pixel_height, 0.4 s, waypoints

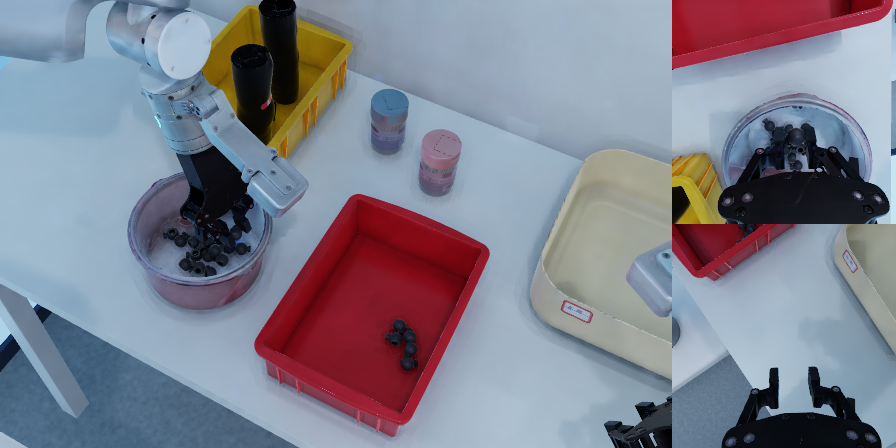R 254 659 269, -23 89 41, 87 0 49, 27. L -114 739 529, 18 98 -13, -64 1 -77, 17. Camera 853, 0 81 59, 100 0 0

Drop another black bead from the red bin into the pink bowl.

R637423194500500500500 L213253051497505499515
